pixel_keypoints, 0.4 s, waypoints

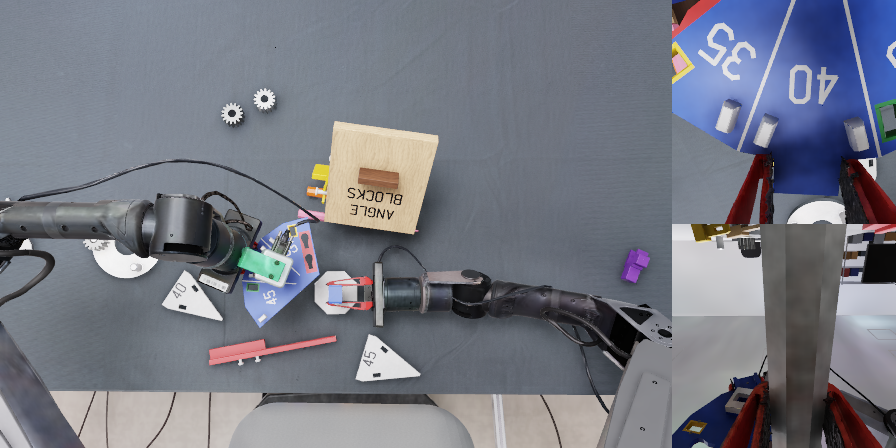R 0 118 882, -100 0 -1, 0 99 -11, 24. L -137 50 789, 14 19 97, -38 92 -13, 34. Camera 995, -1 -11 -99

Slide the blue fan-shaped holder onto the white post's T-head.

R571603499501593500501611503 L460503565473535558480519551
